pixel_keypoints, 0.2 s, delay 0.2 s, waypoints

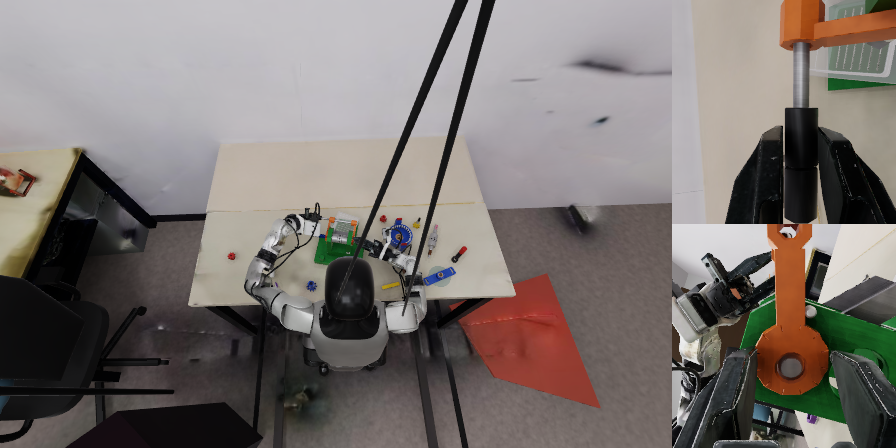R 73 60 1094, -90 -41 14, 7 18 98, 38. L -72 -23 1117, 61 -21 76, -10 94 34, 15. Camera 1119, -1 -49 -87

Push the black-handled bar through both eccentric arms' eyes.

R549545500519524517519525483 L459501500481495498481487502
